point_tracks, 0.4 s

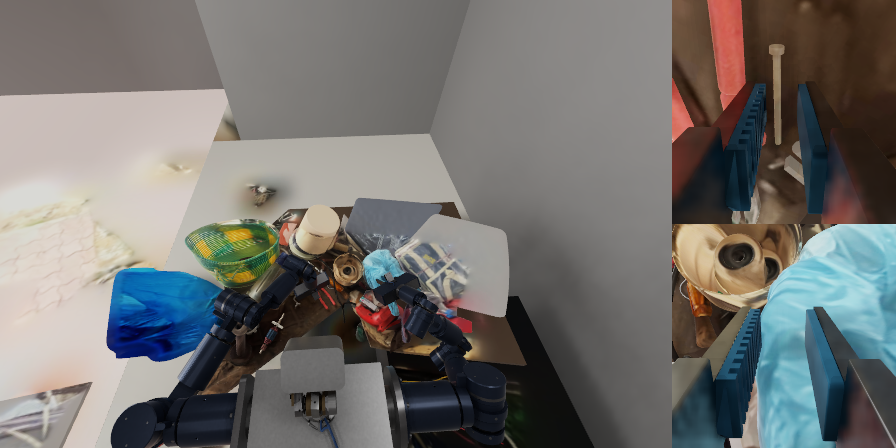R 187 234 1114, -33 -6 94, 89 -37 28, 19. L -111 336 1288, -2 49 87, -87 41 -25, 13. Camera 1249, 0 -62 -79
0: (396.2, 288.1, 1.001)
1: (376.8, 281.8, 1.109)
2: (384.6, 277.9, 1.120)
10: (311.6, 286.3, 1.183)
11: (310.0, 295.1, 1.284)
12: (316.2, 291.8, 1.292)

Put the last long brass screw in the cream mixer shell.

0: (395.6, 288.3, 1.002)
1: (376.3, 282.1, 1.110)
2: (384.0, 278.2, 1.121)
10: (311.6, 286.8, 1.186)
11: (310.2, 295.4, 1.287)
12: (316.0, 292.3, 1.295)
